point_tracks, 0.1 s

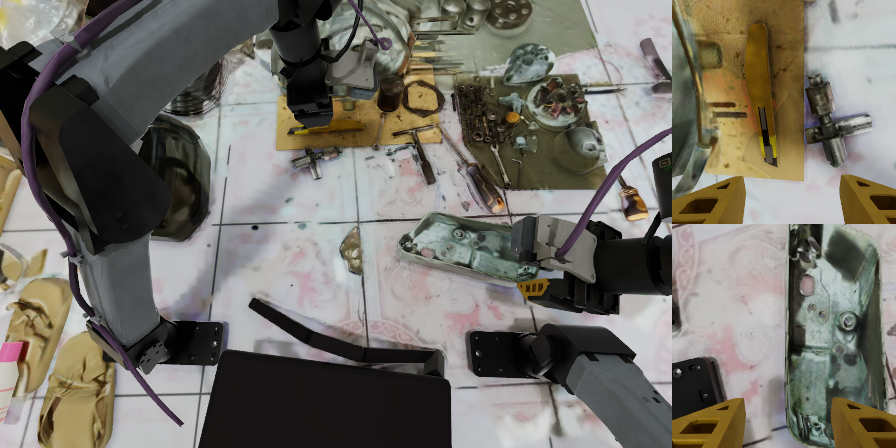R 261 60 403, -38 16 91, 26 -93 27, 40. L -28 -204 509, 14 17 98, 4 98 -17, 45. Camera 570, -2 -29 -96
0: (646.2, 265.9, 0.294)
1: (526.2, 290.2, 0.395)
2: (530.1, 247.5, 0.411)
10: (302.2, 54.3, 0.392)
11: (320.2, 122.4, 0.504)
12: (319.2, 87.9, 0.515)

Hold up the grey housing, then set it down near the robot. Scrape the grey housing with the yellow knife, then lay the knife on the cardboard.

done
